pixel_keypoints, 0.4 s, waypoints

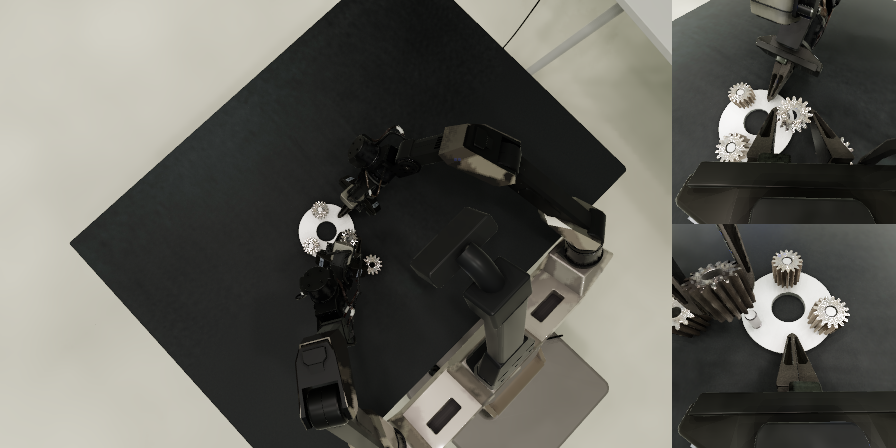R 16 -24 1141, -58 64 49, -70 -71 11, 0. L 31 35 1076, 26 -78 57, 96 27 -7, 43. Camera 1145, -2 -13 -99

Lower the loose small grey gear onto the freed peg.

R536438501509490503504482503 L498585502516523504507521502
